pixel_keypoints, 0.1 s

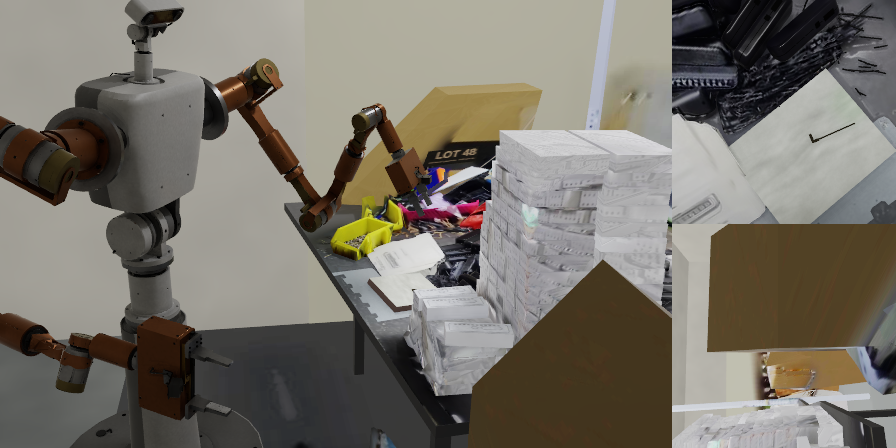R -182 263 1161, 92 21 -33, -8 93 37, 84. L 239 -48 1948, 46 88 15, -34 33 -88, 84. Base. Camera 876, 0 -94 -34

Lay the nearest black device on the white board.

R326712500389701500387782500 L568415500583482500592465500 B510498490
